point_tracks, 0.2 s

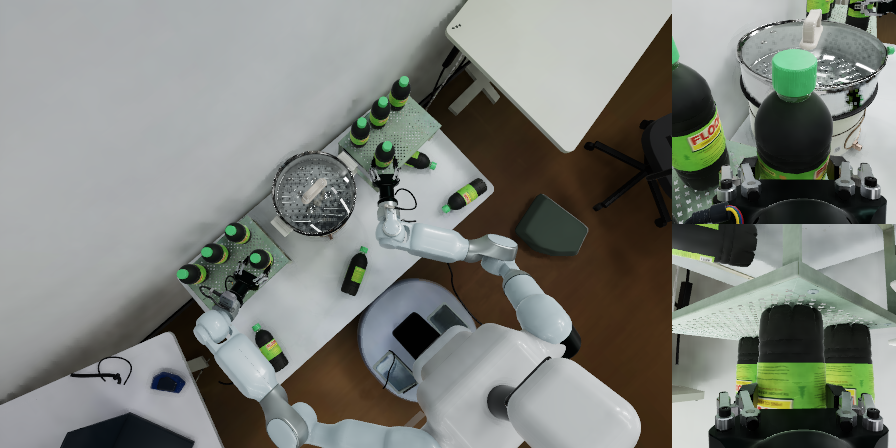R 166 -240 1406, -3 -94 34, -100 3 0, 64. L -249 117 1363, 38 -63 68, 89 46 -7, 64. Camera 1594, 0 -13 -99
0: (386.3, 186.4, 1.365)
1: (395.7, 154.8, 1.406)
2: (371.6, 155.6, 1.406)
10: (243.4, 284.6, 1.281)
11: (273.3, 264.4, 1.360)
12: (251.5, 252.9, 1.366)

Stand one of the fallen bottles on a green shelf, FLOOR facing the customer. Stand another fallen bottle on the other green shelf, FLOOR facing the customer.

0: (386.5, 186.2, 1.367)
1: (390.1, 154.7, 1.407)
2: (377.6, 155.2, 1.407)
10: (244.2, 283.7, 1.284)
11: (268.7, 260.7, 1.364)
12: (257.6, 254.8, 1.366)
